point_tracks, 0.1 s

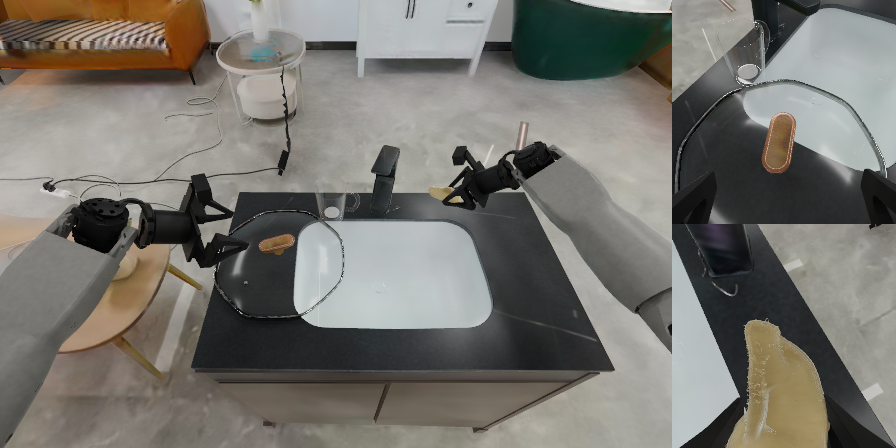R 290 -74 847, -59 24 77, 46 -69 56, 48. L -195 11 637, 74 5 67, 47 68 -57, 89. Base. Head 0 50. Camera 664, 0 -64 -77
0: (494.7, 179.0, 0.754)
1: (446.0, 203.8, 0.828)
2: (453.2, 186.8, 0.866)
10: (166.6, 227.2, 0.556)
11: (243.2, 250.1, 0.606)
12: (226.3, 211.0, 0.668)
base: (0.000, 0.000, 0.000)
head: (0.000, 0.877)

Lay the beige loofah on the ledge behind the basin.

0: (491.3, 181.0, 0.767)
1: (446.4, 199.6, 0.854)
2: (449.2, 193.6, 0.868)
10: (166.7, 227.3, 0.556)
11: (243.3, 250.2, 0.606)
12: (226.3, 211.1, 0.668)
